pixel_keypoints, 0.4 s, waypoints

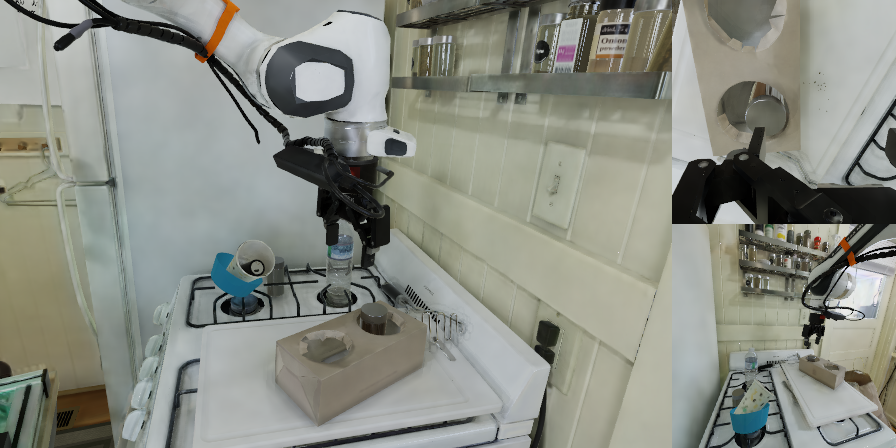R 21 50 672, -3 92 39, -59 -33 73, 86. Camera 510, 5 -94 -32

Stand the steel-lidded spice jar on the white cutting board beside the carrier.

R543473492562602483515565480
